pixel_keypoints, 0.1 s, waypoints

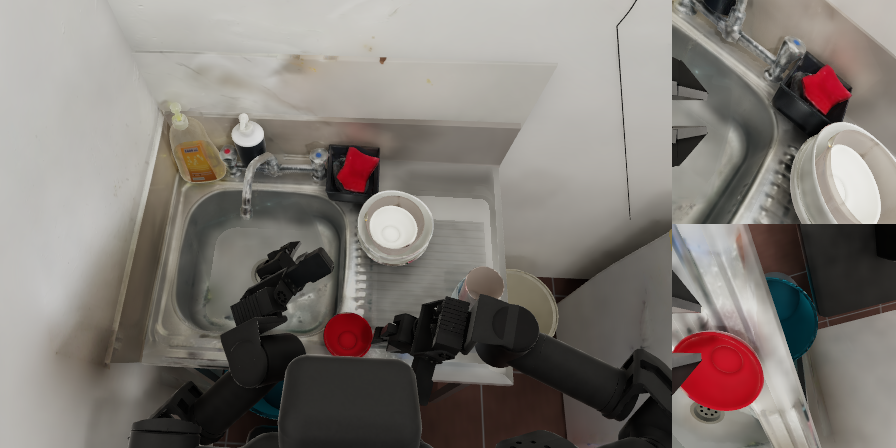R 98 236 1111, -46 28 84, -84 -45 -31, 31. L -79 60 1138, 24 -40 88, 56 80 21, 20. Camera 1332, 1 -39 -92

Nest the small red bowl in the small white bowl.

R570668534546683530529671532 L443587500469557500455530499
